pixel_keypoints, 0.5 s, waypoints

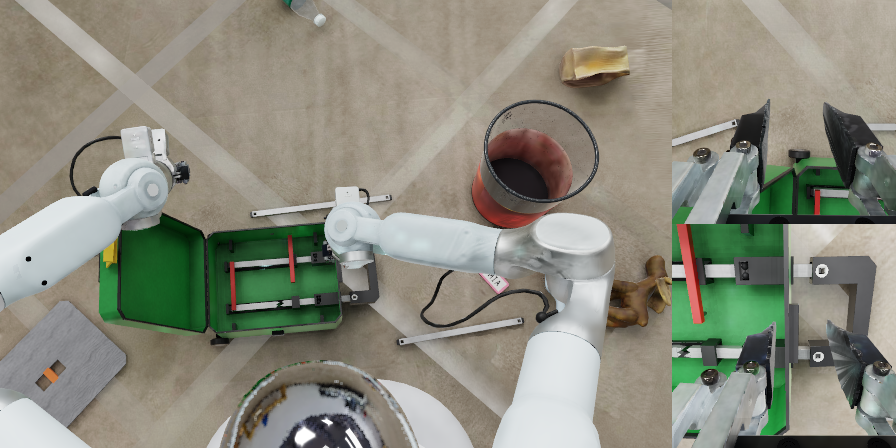R 12 71 1323, -6 21 98, 100 -6 7, 32. L -320 -109 1214, -5 -18 98, 99 -12 3, 33. Camera 1425, 0 -30 -95

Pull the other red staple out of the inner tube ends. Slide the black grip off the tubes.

R555555492531568491557566493 L369508557390511553370513553
